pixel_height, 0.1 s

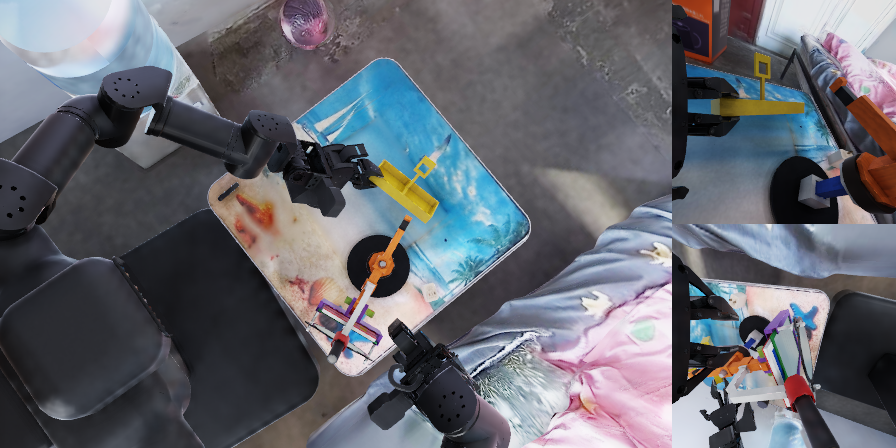R 125 1257 -59, -22 89 41, -67 -44 59, 31. L 81 1388 271, 81 58 -6, -51 66 -56, 23. Camera 1497, 0 99 12, 100 0 0

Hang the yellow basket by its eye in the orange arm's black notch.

R402333240500500500501 L372184108514499490477
